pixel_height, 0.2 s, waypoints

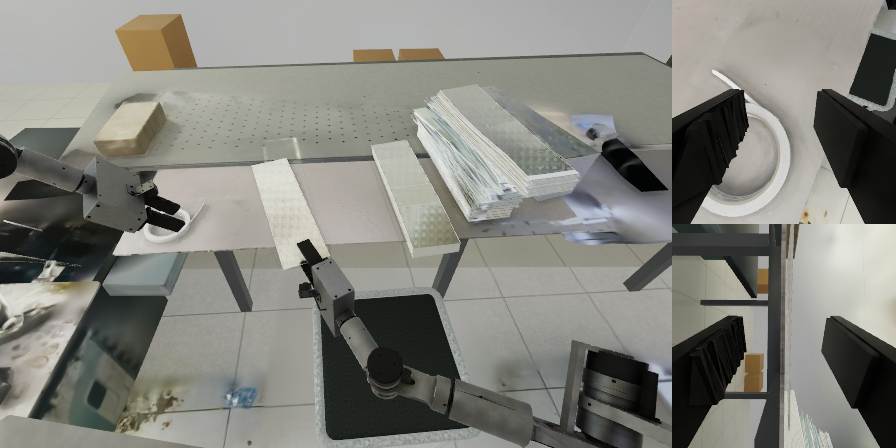R -72 550 433, -49 1 87, -1 -100 1, 57. L -364 489 499, 52 80 31, 48 3 -88, 47. Base. Head 8 46. Camera 549, -1 72 69, 100 2 0

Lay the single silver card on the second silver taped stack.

R307256000500500500499 L172218059500501500499 B500500500
